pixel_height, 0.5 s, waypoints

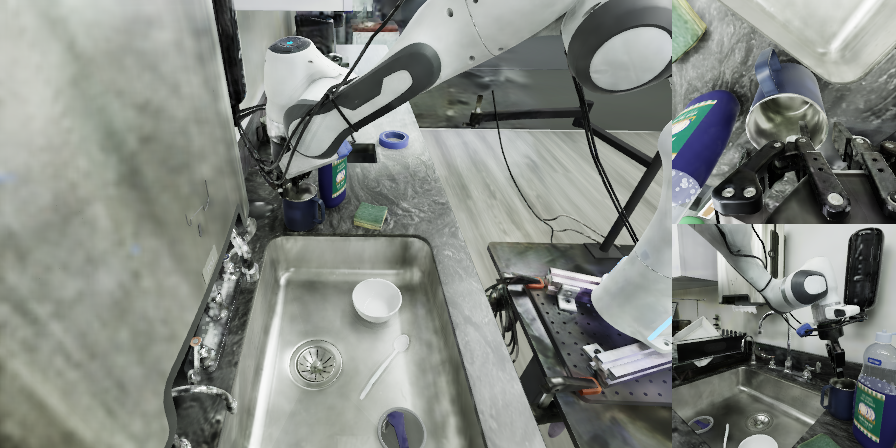R -111 472 727, -10 97 22, -83 4 -56, 29. Camera 736, 0 62 78, 100 0 0

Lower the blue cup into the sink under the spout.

R285198238497500504501
